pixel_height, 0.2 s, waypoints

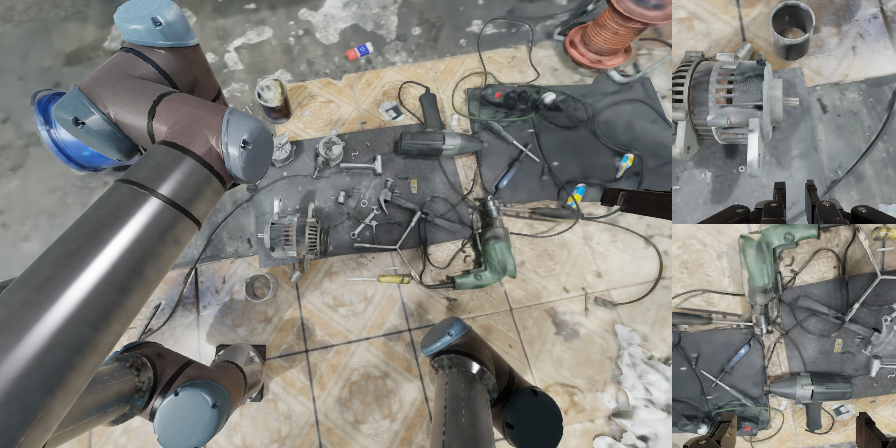R 414 312 112, -1 88 48, -100 -2 2, 88. L -221 516 236, 0 98 -20, -100 0 0, 17. Camera 739, -1 97 23, 100 1 0

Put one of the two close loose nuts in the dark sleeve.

L274178138472500500501
